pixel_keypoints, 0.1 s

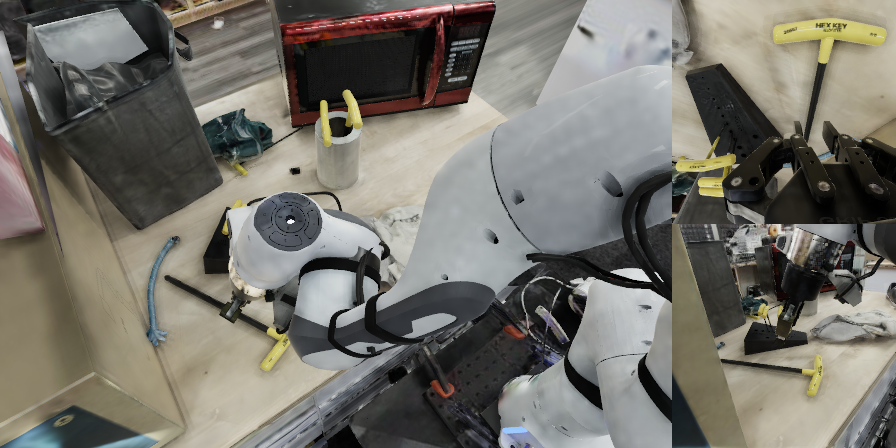R -163 125 722, -33 38 87, -44 75 -49, 31. Camera 760, 0 -56 -83

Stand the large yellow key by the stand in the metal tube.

R424604509418609505404641508
